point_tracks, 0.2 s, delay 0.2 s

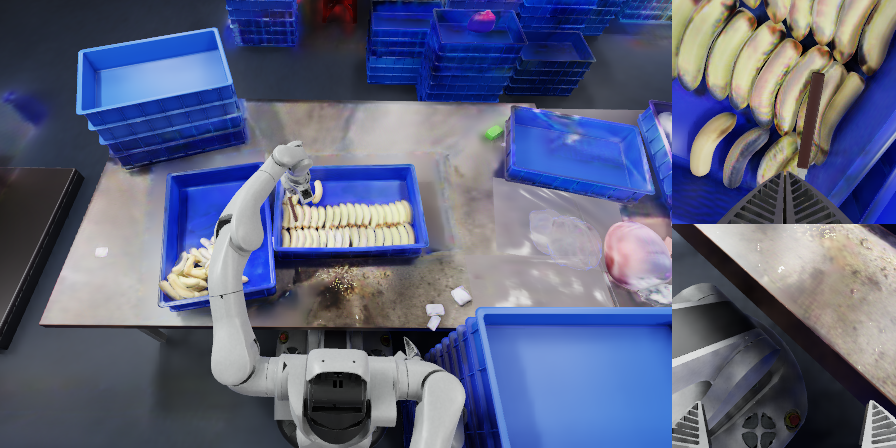R 198 447 1262, -26 -8 96, 72 -68 14, 119. L -157 -125 1419, -13 21 97, -89 41 -21, 0. Camera 1330, 2 -51 -86
0: (409.2, 369.6, 1.147)
1: (379.2, 368.2, 1.252)
2: (407.3, 338.9, 1.272)
10: (296.3, 181.9, 1.303)
11: (293.2, 192.9, 1.417)
12: (297.9, 190.9, 1.421)

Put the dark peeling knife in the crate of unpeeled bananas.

0: (409.2, 369.6, 1.147)
1: (379.2, 368.3, 1.252)
2: (407.3, 339.0, 1.272)
10: (295.5, 186.6, 1.301)
11: (290.2, 197.4, 1.413)
12: (295.2, 196.3, 1.418)
